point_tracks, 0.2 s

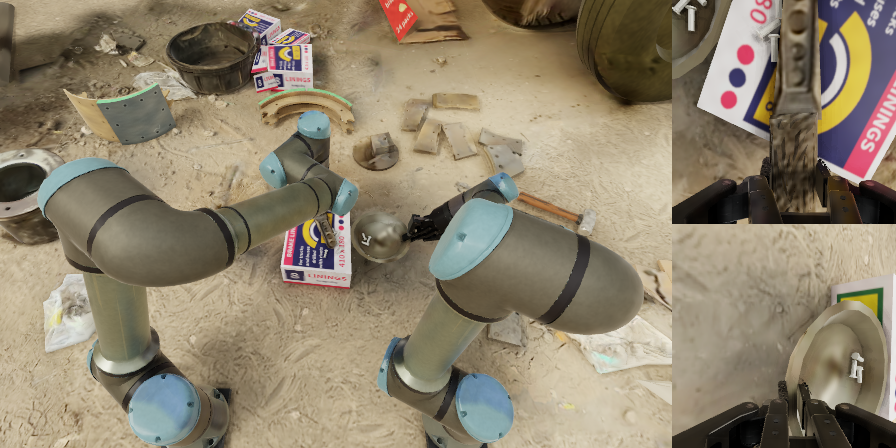R 212 41 1070, -63 42 65, -77 -39 -50, 12. L -62 -70 1090, -4 51 86, -93 29 -22, 38. Camera 991, 3 -56 -83
0: (441.2, 220.6, 0.992)
1: (411.3, 239.7, 1.078)
2: (404.1, 235.8, 1.062)
10: (315.1, 176.0, 0.987)
11: (306.2, 203.6, 1.084)
12: (324.5, 198.2, 1.096)

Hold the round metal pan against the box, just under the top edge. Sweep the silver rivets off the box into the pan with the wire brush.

0: (441.2, 220.5, 0.992)
1: (410.0, 239.0, 1.075)
2: (405.5, 236.5, 1.065)
10: (320.8, 175.3, 0.990)
11: (317.4, 201.1, 1.091)
12: (323.6, 199.2, 1.096)
